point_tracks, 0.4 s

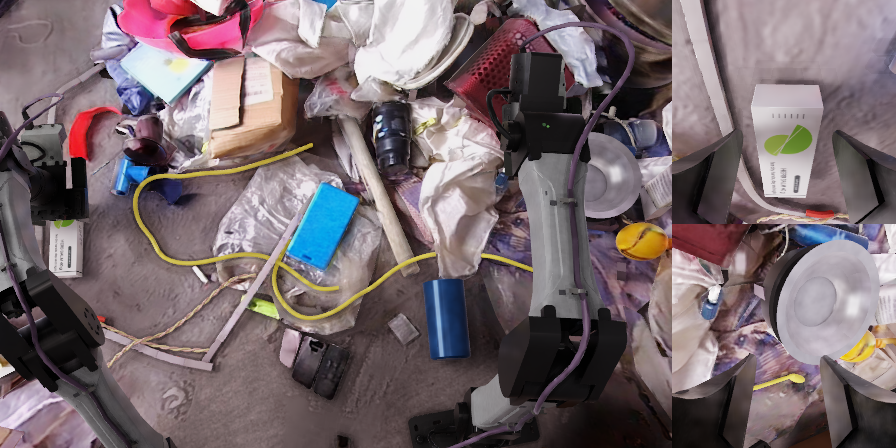R 318 -92 919, 46 -12 88, 89 -1 -46, 53. L -464 -13 1054, -3 8 100, 100 -6 3, 73. Camera 1040, 0 -30 -96
0: (535.9, 164.8, 0.813)
1: (524.5, 163.5, 0.935)
2: (575.7, 160.7, 0.902)
10: (31.3, 208.6, 0.934)
11: (91.6, 214.6, 1.055)
12: (36.1, 218.0, 1.052)

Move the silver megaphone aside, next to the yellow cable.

0: (532.0, 171.3, 0.834)
1: (521.8, 177.3, 0.957)
2: (571.1, 172.0, 0.924)
10: (23.5, 217.7, 0.897)
11: (88.7, 222.5, 1.017)
12: (31.2, 225.9, 1.016)
